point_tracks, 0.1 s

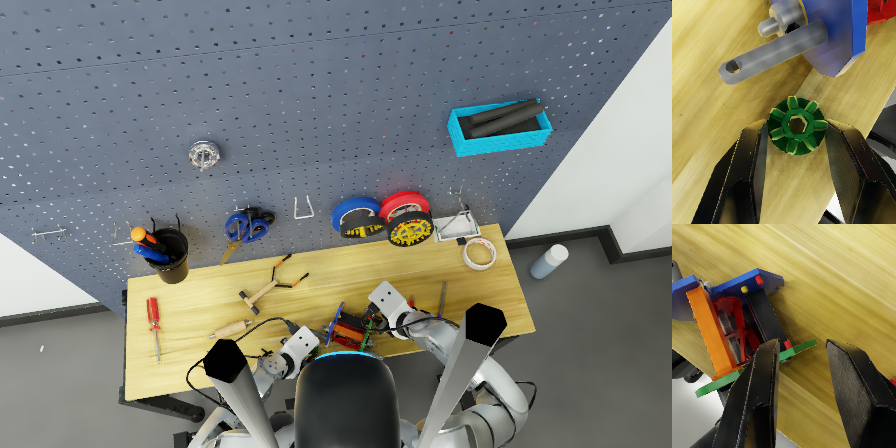R 90 190 1028, -47 -6 88, 70 -63 33, 26. L -59 287 1089, 47 -6 88, 68 66 -32, 31. Camera 1128, 1 -43 -90
0: (411.2, 326.0, 0.922)
1: (370.3, 319.6, 1.021)
2: (384.7, 304.9, 1.036)
10: (280.3, 366.6, 0.984)
11: (317.8, 358.0, 1.081)
12: (303.1, 341.5, 1.097)

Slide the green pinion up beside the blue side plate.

0: (420.6, 330.7, 0.913)
1: (381.6, 316.9, 1.016)
2: (398.8, 305.0, 1.028)
10: (283.7, 368.8, 0.987)
11: (322.5, 362.5, 1.082)
12: (304.3, 341.6, 1.102)
